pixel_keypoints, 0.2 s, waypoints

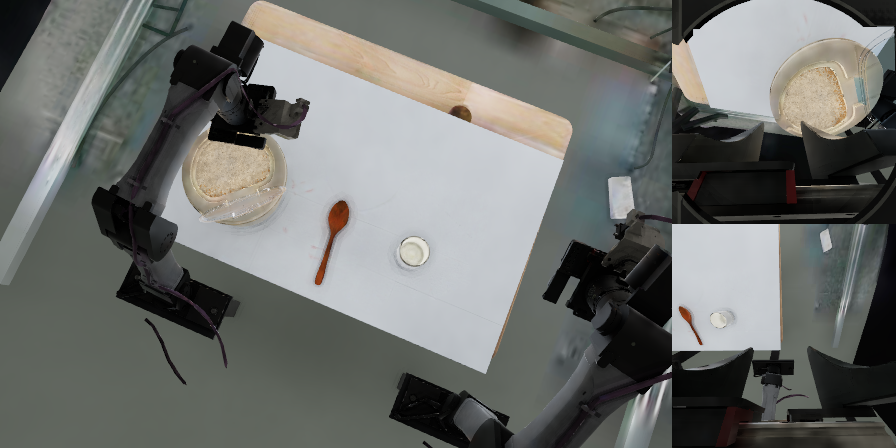R 389 106 915, 17 -27 95, 92 38 -6, 87. L -184 -185 1072, 19 18 96, -20 97 -14, 60. Camera 1227, 1 -17 -98

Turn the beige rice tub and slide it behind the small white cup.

L387307506402374506419321504
